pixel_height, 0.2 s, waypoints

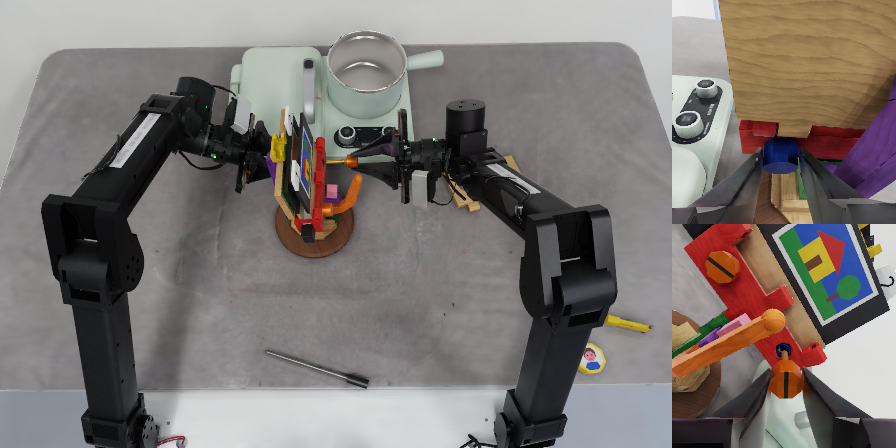R 42 712 447, -99 16 2, -12 -84 52, 22. L -79 727 453, 92 37 -7, -1 -15 -99, 24. Camera 873, 0 91 42, 100 0 0

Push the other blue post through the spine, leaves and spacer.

R363158157600487494490 L289163146499500500490
